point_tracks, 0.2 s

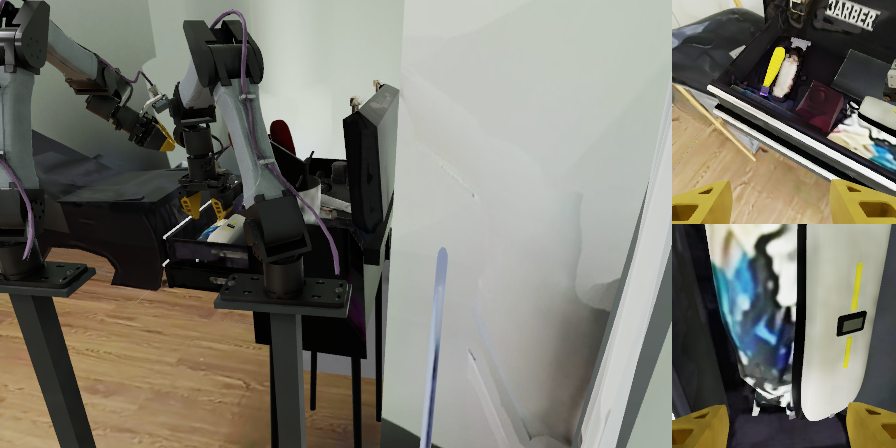R -286 -22 1031, 4 93 35, 97 5 -23, 52. L -408 -198 1127, 76 45 46, 31 37 -87, 41. Camera 409, 0 -91 -41
0: (201.2, 161.7, 0.989)
1: (194.2, 213.5, 1.039)
2: (223.3, 214.9, 1.023)
10: (122.3, 116.4, 1.072)
11: (170.0, 146.4, 1.101)
12: (170.1, 141.0, 1.154)

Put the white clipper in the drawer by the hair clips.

0: (197.8, 133.5, 0.960)
1: (193.5, 185.1, 1.026)
2: (223.7, 186.2, 1.013)
10: (122.3, 116.4, 1.072)
11: (170.0, 146.5, 1.101)
12: (170.1, 141.1, 1.154)
